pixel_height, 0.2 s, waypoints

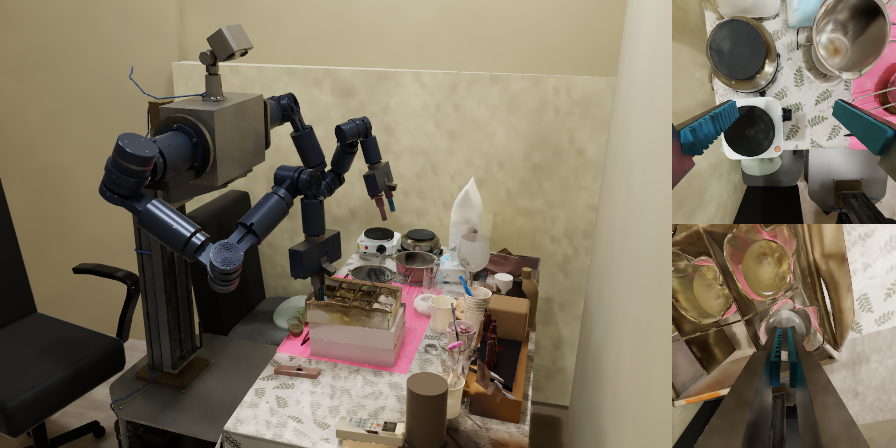R -42 747 1500, 6 100 -3, -56 1 -83, 6. L 178 726 2107, 28 95 -10, -35 0 -94, 91. Camera 900, 0 34 94, 100 0 0

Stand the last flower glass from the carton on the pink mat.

R319299152500500500540 L388213172500500500499
